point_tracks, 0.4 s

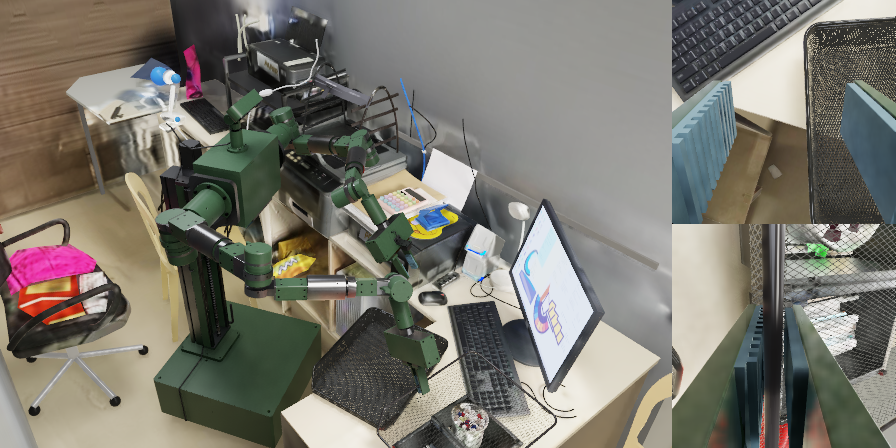R 219 413 1493, 28 95 15, 50 0 -87, 8. L 214 133 1731, 50 83 23, -58 53 -62, 46. Camera 1341, 0 -83 -56
0: (410.6, 344.0, 1.475)
1: (419.4, 386.3, 1.505)
2: (426.3, 388.9, 1.481)
10: (389.2, 235.6, 1.703)
11: (403.3, 276.0, 1.710)
12: (414.6, 263.1, 1.752)

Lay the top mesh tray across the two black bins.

0: (409.9, 346.8, 1.480)
1: (419.7, 389.3, 1.507)
2: (424.6, 391.2, 1.489)
10: (388.3, 236.1, 1.703)
11: (402.6, 276.5, 1.710)
12: (413.8, 263.6, 1.751)
